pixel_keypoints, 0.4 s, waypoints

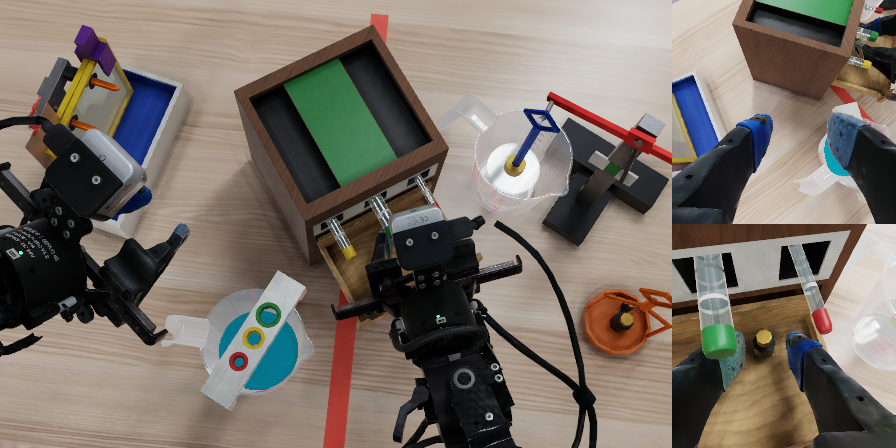R 65 0 768, -17 -66 73, 97 -26 -1, 26. L -130 -6 616, 53 -30 79, 70 68 -21, 35. Camera 818, 0 -29 -96

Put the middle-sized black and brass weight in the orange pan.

R601643500557504500577496500 L196569500354528499302447501
